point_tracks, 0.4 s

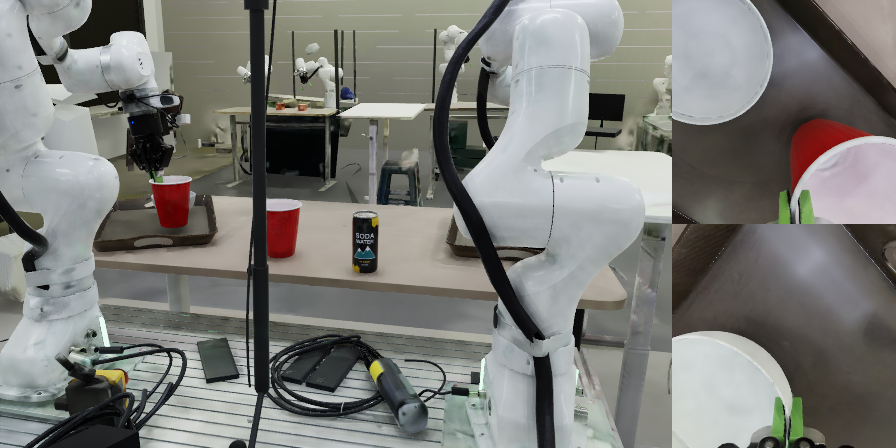R 436 -50 1485, -20 97 13, 82 9 56, 4. L -435 -104 1460, 14 97 20, 87 -2 -49, 4. Camera 429, 0 -96 -28
0: (524.4, 155.8, 1.469)
1: (509.3, 203.1, 1.478)
2: (515.8, 204.2, 1.492)
10: (146.6, 131.7, 1.436)
11: (160.3, 180.9, 1.454)
12: (153.1, 181.5, 1.466)

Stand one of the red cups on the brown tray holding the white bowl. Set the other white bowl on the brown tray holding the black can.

0: (523.7, 161.5, 1.473)
1: (508.8, 208.7, 1.483)
2: (514.9, 209.7, 1.496)
10: (147.2, 138.1, 1.441)
11: (164.8, 186.8, 1.453)
12: (149.8, 187.9, 1.478)
